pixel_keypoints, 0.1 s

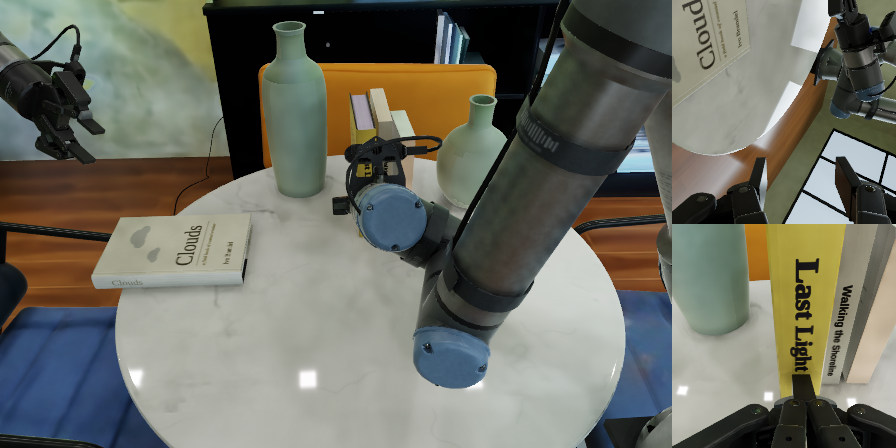R 55 -39 928, -3 -11 99, 100 -5 2, 0. L -369 -120 823, 76 62 -21, 47 -74 -48, 49. Camera 616, -3 -80 -60

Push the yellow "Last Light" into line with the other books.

R538462521527456518536455518 L187402538249411543248471546
